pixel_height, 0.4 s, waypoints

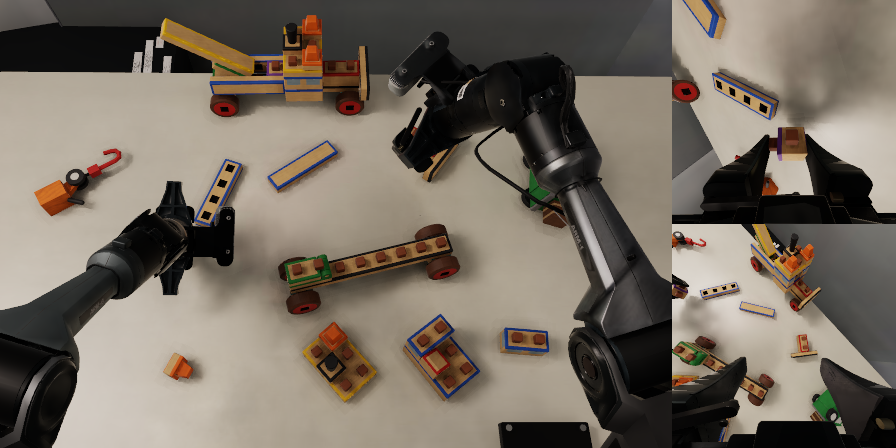R 125 621 442, -26 87 42, 69 -14 71, 94. L -236 822 371, -12 89 44, -4 44 -90, 42. Camera 865, 1 90 43, 100 -1 0

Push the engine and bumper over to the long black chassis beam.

R435100221509575500501 L187212062528451441487
